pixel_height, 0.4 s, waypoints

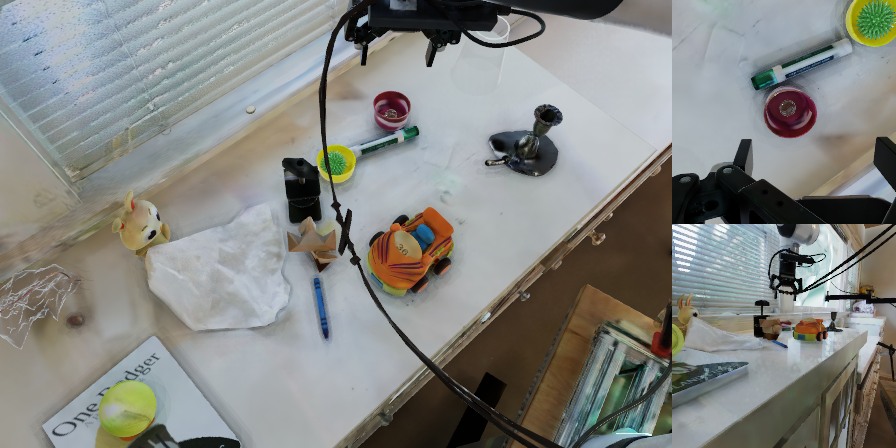R 82 530 528, -5 100 0, -100 -5 -2, 87. Camera 666, 0 89 46, 100 0 0

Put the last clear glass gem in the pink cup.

R399060134499501495501
